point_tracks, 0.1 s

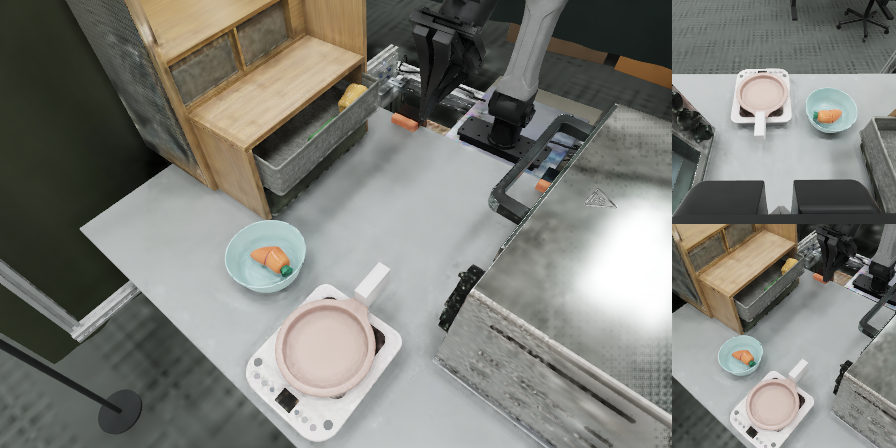R 120 -150 567, -47 86 17, -75 -50 44, 0. Camera 602, -7 -61 -79
0: (474.6, 24.9, 0.546)
1: (433.0, 113.6, 0.563)
2: (420.3, 107.8, 0.571)

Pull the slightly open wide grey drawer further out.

0: (445.7, 52.1, 0.557)
1: (399.2, 135.7, 0.585)
2: (388.3, 128.4, 0.593)
